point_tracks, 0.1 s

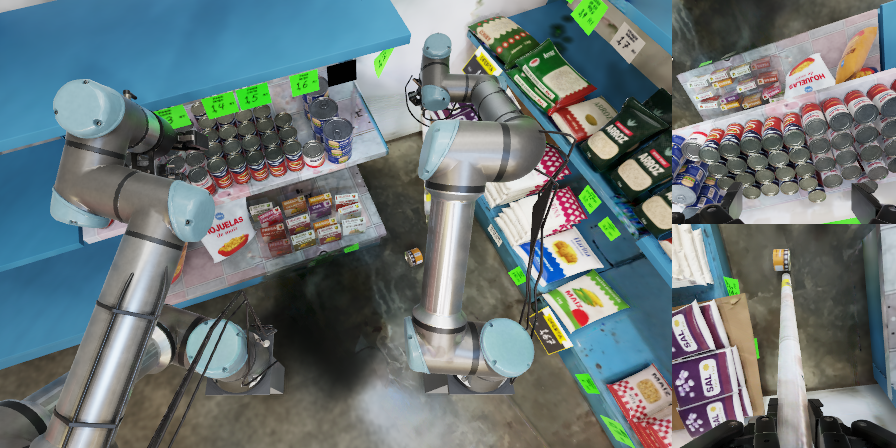R 313 -411 1367, 12 23 97, -98 19 8, 28. L -324 -158 824, 0 -2 100, -100 3 0, 88. Camera 1589, -2 -45 -89
0: (430.3, 85.4, 1.251)
1: (433.4, 103.6, 1.365)
2: (419.7, 106.5, 1.369)
10: (153.5, 136.9, 0.704)
11: (154.4, 149.1, 0.824)
12: (206.0, 147.4, 0.824)

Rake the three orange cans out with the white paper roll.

0: (431.6, 82.3, 1.236)
1: (430.7, 102.3, 1.351)
2: (424.9, 103.6, 1.352)
